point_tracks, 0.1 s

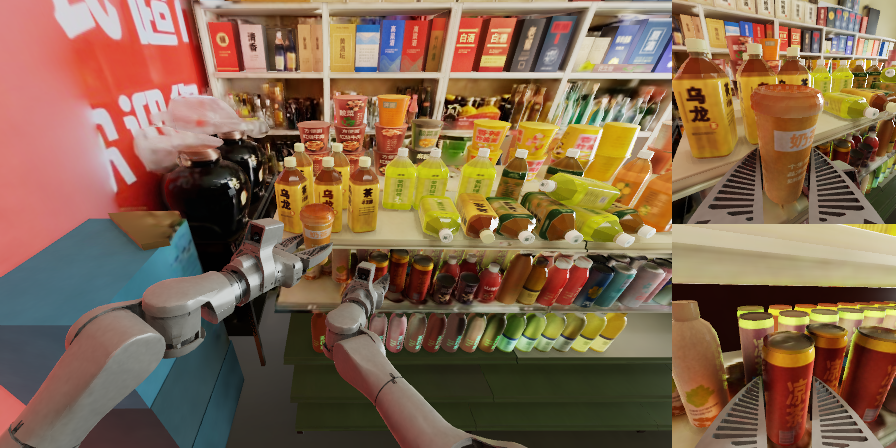R 127 159 864, 35 -19 92, 93 18 -32, 61. L -48 45 640, 48 -22 85, 86 27 -42, 62. Base. Camera 446, 0 -85 -53
0: (366.6, 289.6, 0.754)
1: (363.6, 271.0, 0.877)
2: (388.3, 277.1, 0.851)
10: (282.3, 260.0, 0.538)
11: (330.4, 248.6, 0.622)
12: (301.4, 238.0, 0.657)
base: (0.000, 0.000, 0.000)

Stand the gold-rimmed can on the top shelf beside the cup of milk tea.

0: (366.8, 288.2, 0.754)
1: (365.1, 269.8, 0.875)
2: (387.2, 275.5, 0.852)
10: (282.3, 260.0, 0.538)
11: (330.2, 248.6, 0.623)
12: (301.5, 238.1, 0.657)
